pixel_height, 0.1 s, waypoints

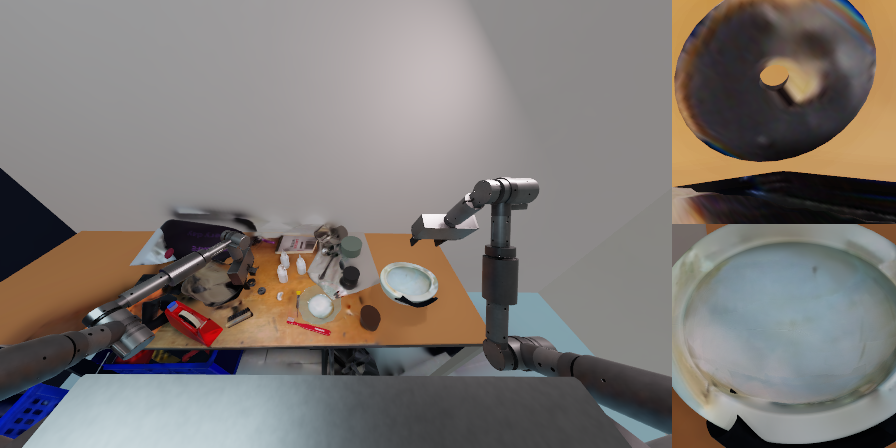R 317 466 472, 0 91 41, 100 0 0, 78. L -417 807 538, 1 100 0, 1 0 -100, 69. Base. Camera 832, 1 64 77, 100 -1 0

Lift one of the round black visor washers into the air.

R425242366502500500500 L250281019500500500499 B499500500
